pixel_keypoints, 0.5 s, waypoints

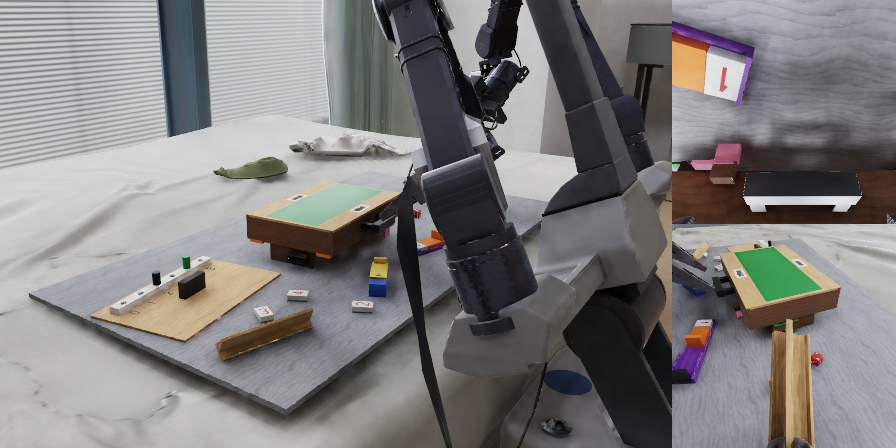R 264 -185 1384, -60 78 -20, -59 -26 76, 3. L 105 -27 1109, -63 55 55, -48 28 -83, 90. Camera 436, 0 -95 -32

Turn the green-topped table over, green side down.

R654309500626372502620369498 L594439516533511519559486513
